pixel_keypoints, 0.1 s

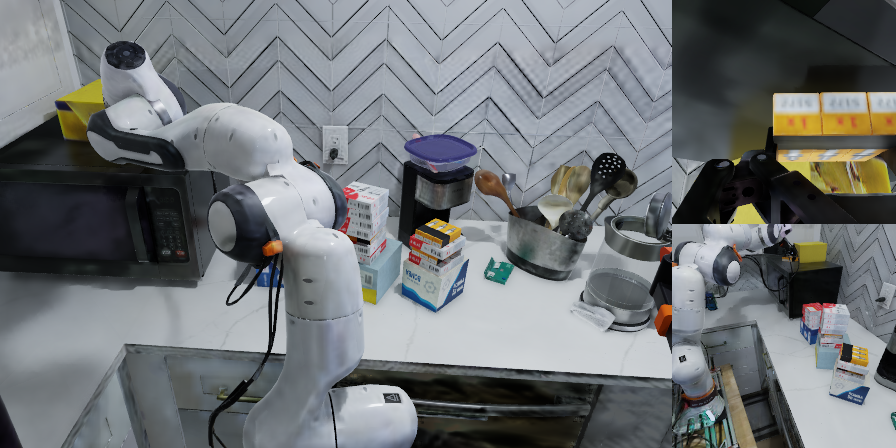R -491 -195 1215, -34 31 89, -87 25 -42, 73. Camera 835, 1 -86 -51

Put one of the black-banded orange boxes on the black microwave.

R278344520292377512268383525
